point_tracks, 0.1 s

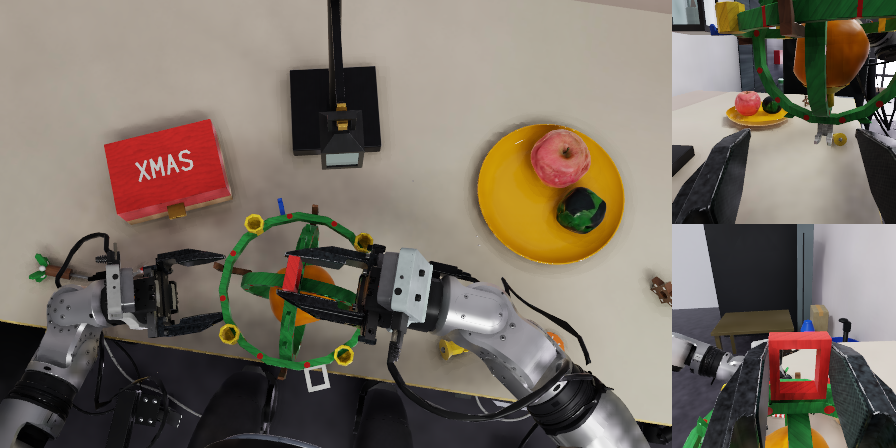R -37 45 558, -97 -22 -11, 18 -95 25, 30. L -129 68 699, 97 -18 -19, 13 96 -24, 58. Camera 828, 0 -24 -97
0: (424.5, 303.5, 0.571)
1: (287.9, 303.5, 0.552)
2: (299.4, 248.3, 0.565)
10: (119.6, 303.0, 0.721)
11: (221.5, 321.6, 0.690)
12: (215.1, 251.4, 0.708)

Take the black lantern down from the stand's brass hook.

0: (449.2, 333.7, 0.575)
1: (321.6, 297.5, 0.563)
2: (329.3, 276.3, 0.567)
10: (121.3, 276.9, 0.696)
11: (230.7, 297.9, 0.676)
12: (224.5, 225.4, 0.694)
